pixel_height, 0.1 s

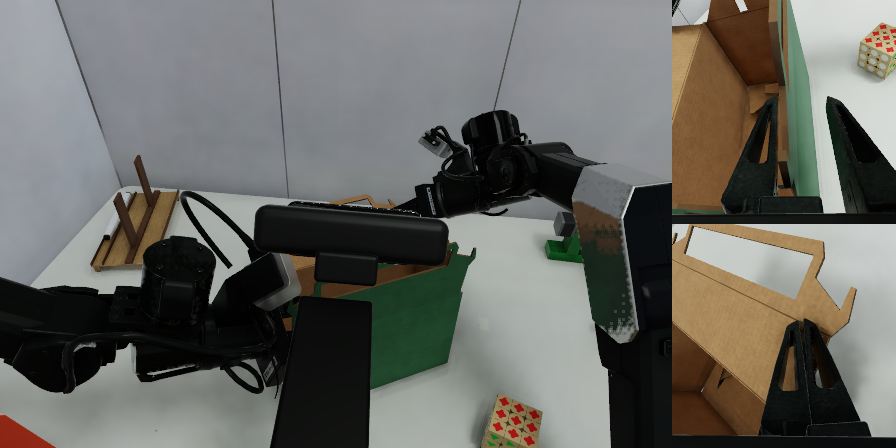R 94 425 552, -82 49 28, 53 48 70, 0. L -16 399 320, 86 33 39, 35 20 -92, 29. Camera 593, 0 63 78, 100 0 0

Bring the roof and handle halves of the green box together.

R416204190504497498500 L323325192500500500501
